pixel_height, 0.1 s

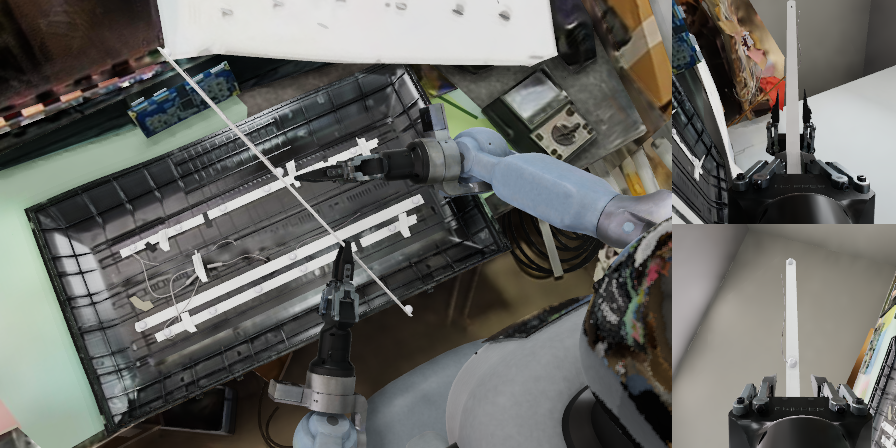R -46 1108 442, -94 -26 -23, -32 91 28, 44. L 14 1158 344, 11 -26 96, 32 -91 -28, 18. Camera 1350, 0 95 31, 100 0 0

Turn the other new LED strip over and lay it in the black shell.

R303177244500501501501 L347248192500500500482
